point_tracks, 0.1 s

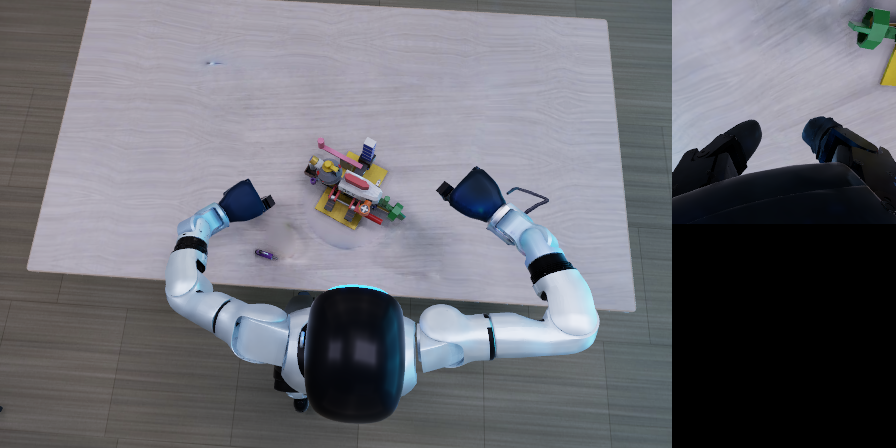R 263 -51 840, 12 0 99, -88 -46 11, 32, tips -18 69 128, -17 109 126, -51 51 54. L -208 -46 988, -9 -11 99, 96 -27 5, 39, tips 4 58 128, 5 105 133, 43 43 56. Camera 996, 0 -23 -97
0: (474.4, 195.5, 0.721)
1: (473.4, 205.5, 0.837)
2: (450.5, 194.2, 0.843)
3: (-0.018, 0.069, 0.128)
4: (-0.017, 0.109, 0.126)
5: (-0.051, 0.051, 0.054)
10: (244.6, 208.8, 0.870)
11: (262.9, 202.0, 0.990)
12: (239.7, 208.5, 0.987)
13: (0.004, 0.058, 0.128)
14: (0.005, 0.105, 0.133)
15: (0.043, 0.043, 0.056)

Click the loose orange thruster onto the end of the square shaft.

0: (474.4, 195.4, 0.721)
1: (474.9, 206.2, 0.837)
2: (449.1, 193.4, 0.844)
4: (-0.017, 0.108, 0.126)
5: (-0.051, 0.051, 0.053)
10: (244.2, 208.0, 0.882)
11: (263.2, 201.2, 1.003)
12: (237.5, 208.4, 0.999)
